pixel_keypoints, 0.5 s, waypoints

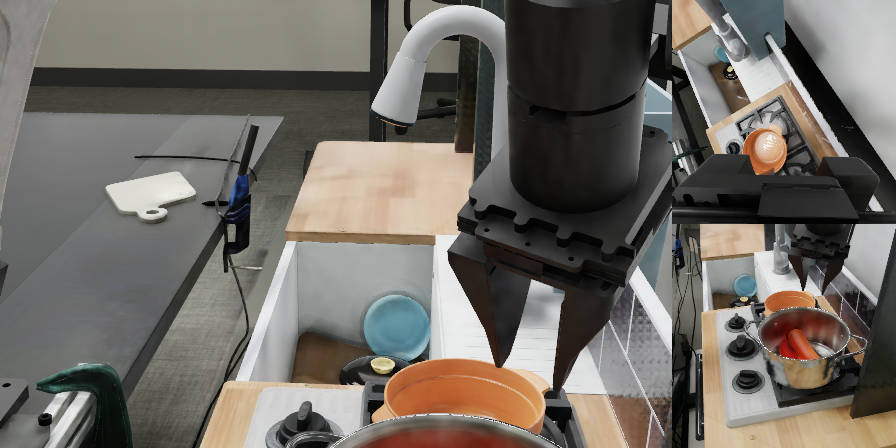R 98 67 448, 16 71 69, 81 30 -50, 29. Camera 334, 0 -94 -34

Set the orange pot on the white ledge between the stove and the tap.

R690614595651796579741855578
